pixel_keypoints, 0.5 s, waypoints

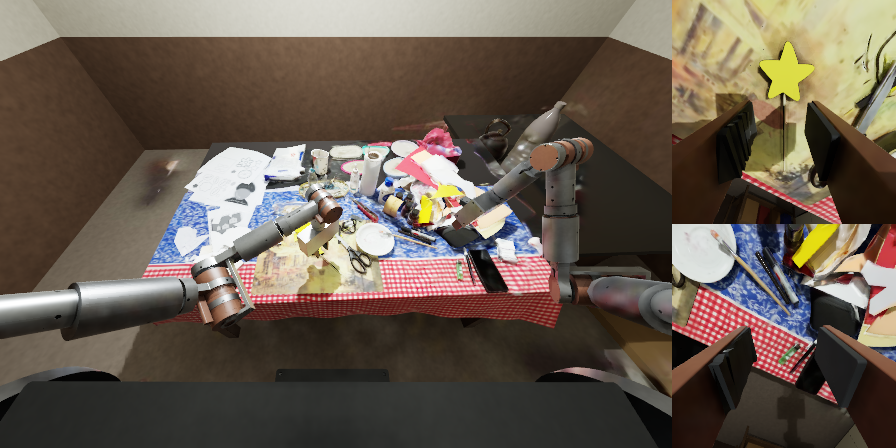R 398 -7 716, -12 46 88, 86 -40 32, 45. L -55 93 825, -1 61 80, 70 -57 44, 36. Base. Head 0 52. Camera 769, 1 -61 -79

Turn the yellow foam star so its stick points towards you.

R652466500619502502631492498 L488523527493544519485555527
